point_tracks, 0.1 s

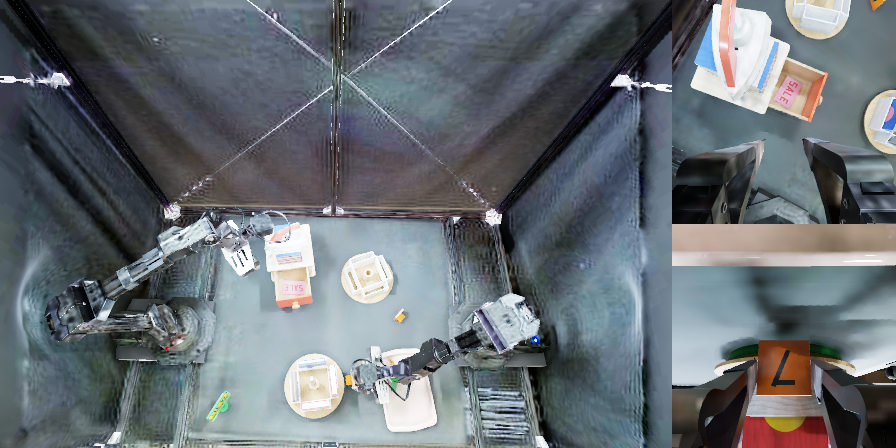R 56 459 1131, -77 36 52, 12 89 -44, 37. L -223 98 1028, 28 37 88, 49 74 -47, 33. Camera 1256, 2 -44 -90
0: (389.1, 372.9, 1.068)
1: (353.5, 368.9, 1.144)
2: (356.2, 389.5, 1.119)
10: (229.3, 246.0, 0.922)
11: (256.8, 268.2, 1.015)
12: (249.2, 252.8, 1.040)

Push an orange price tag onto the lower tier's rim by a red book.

0: (389.2, 372.9, 1.068)
1: (354.4, 375.5, 1.136)
2: (355.3, 382.7, 1.127)
10: (232.5, 233.9, 0.929)
11: (264.1, 253.4, 1.022)
12: (257.0, 237.5, 1.046)
